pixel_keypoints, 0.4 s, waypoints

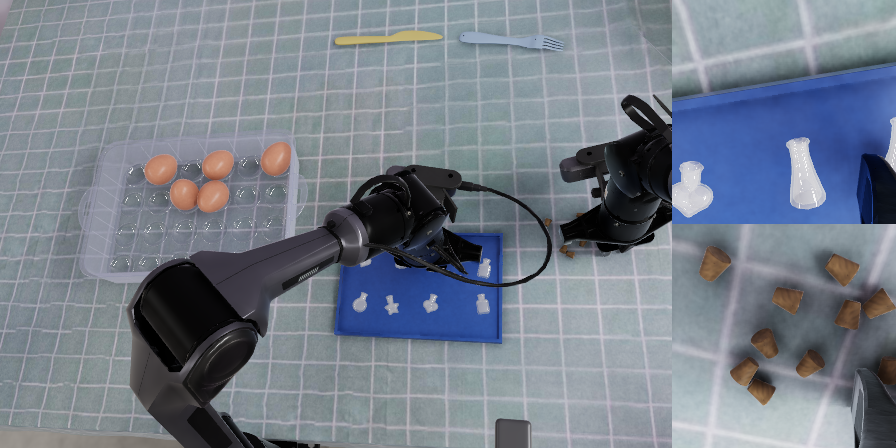R 359 25 852, 22 41 89, 97 -22 -13, 14. L 122 44 881, 22 28 94, 95 17 -27, 15. Camera 863, -21 -38 -90

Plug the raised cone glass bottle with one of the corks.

R791469500763532500786526500 L582505483602546485580540484
